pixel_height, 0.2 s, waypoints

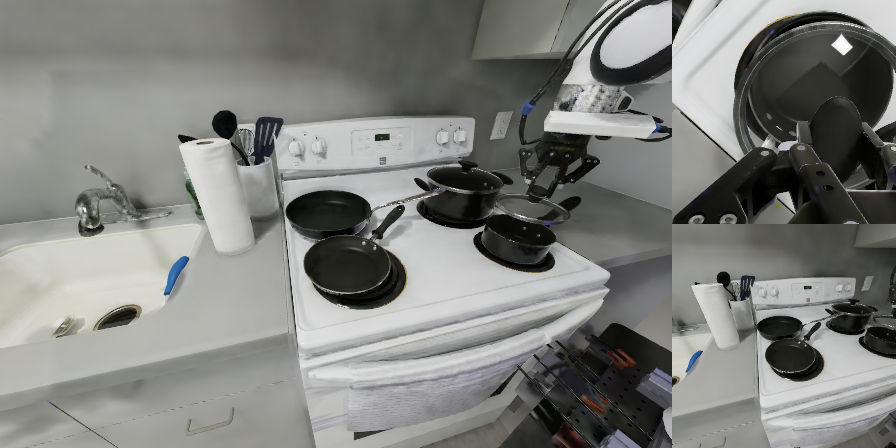R 475 237 510, -1 100 0, -86 -1 51, 35. Camera 404, -1 53 85, 100 2 0

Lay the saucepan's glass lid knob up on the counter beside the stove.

R570171207500490499465
